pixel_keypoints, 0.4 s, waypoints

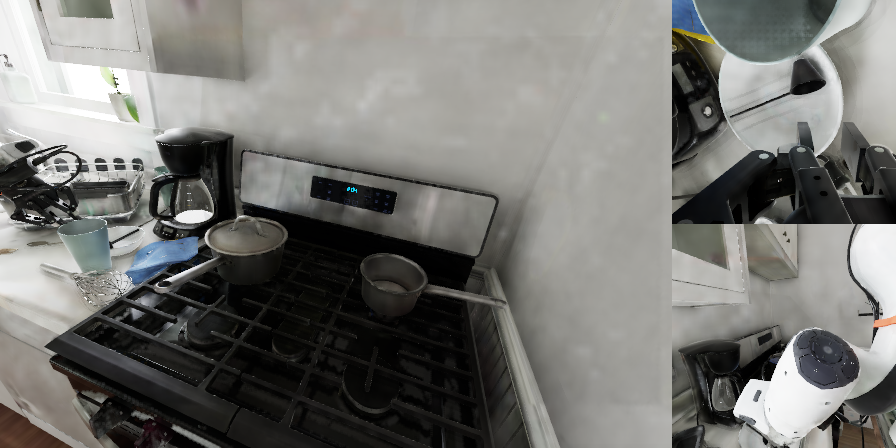R -681 -2 705, 31 68 66, -76 60 -26, 26. Camera 480, 11 -89 -44

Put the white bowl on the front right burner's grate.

R208481551262519546243537544
